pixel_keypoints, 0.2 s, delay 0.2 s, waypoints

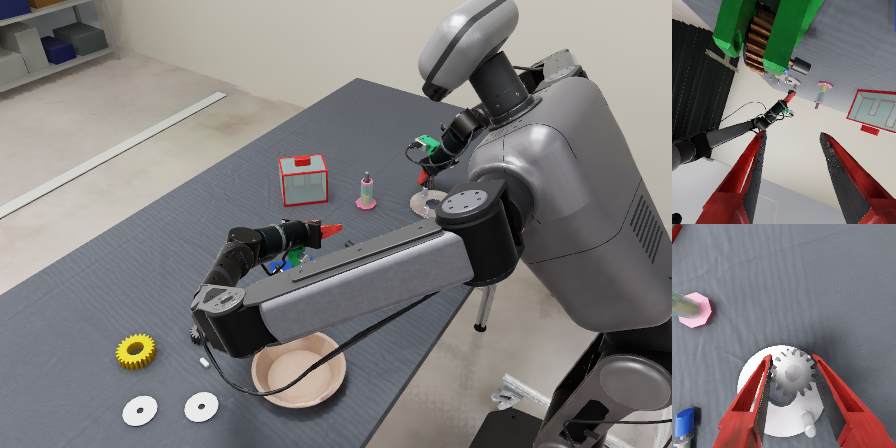R 258 -129 1507, -30 46 83, 78 -38 50, 42. L -23 4 1183, 67 -17 72, -74 -14 65, 55. Camera 906, 0 -78 -63

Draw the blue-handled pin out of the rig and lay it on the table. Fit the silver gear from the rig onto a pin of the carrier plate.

R608393505587434510592431496 L450518499477499502503506498
